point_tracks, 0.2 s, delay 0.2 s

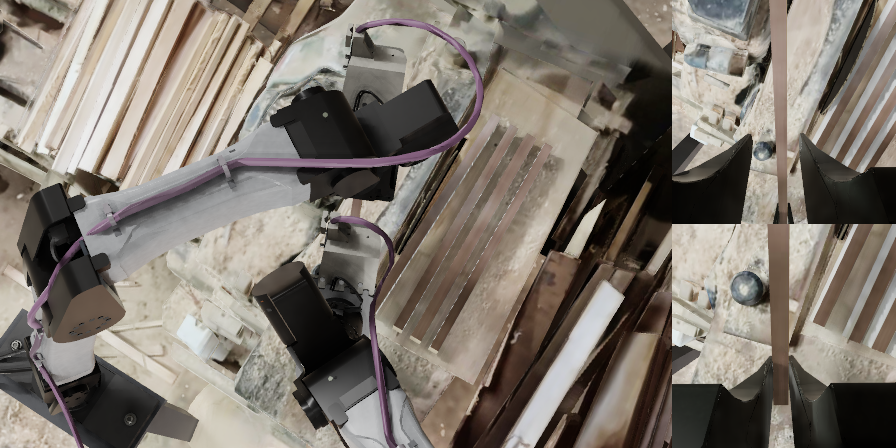R 5 105 974, 10 -36 93, 99 15 -5, 10. L 24 -59 937, 8 -21 98, 99 15 -5, 35. Camera 1392, 0 -29 -96
0: (329.3, 364.9, 0.862)
1: (327.8, 310.5, 0.975)
2: (353.2, 314.4, 0.973)
10: (351.1, 190.1, 0.820)
11: (381.2, 176.2, 0.936)
12: (333.4, 169.0, 0.938)

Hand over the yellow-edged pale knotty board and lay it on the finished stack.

0: (329.3, 364.7, 0.862)
1: (332.5, 310.7, 0.974)
2: (349.2, 313.3, 0.973)
10: (351.7, 189.1, 0.838)
11: (380.8, 177.5, 0.955)
12: (333.6, 170.3, 0.957)
